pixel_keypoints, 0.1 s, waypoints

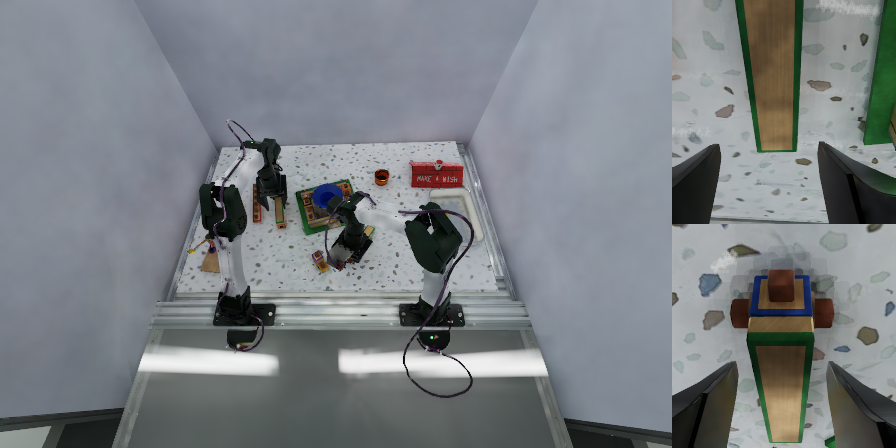R 67 87 969, -6 66 75, -86 -41 30, 51. L -225 -71 1038, 3 49 87, 99 -14 5, 55. Camera 932, -5 -51 -86

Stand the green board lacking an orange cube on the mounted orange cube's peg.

R527495477534538477513522481 L433442500451470500429474499
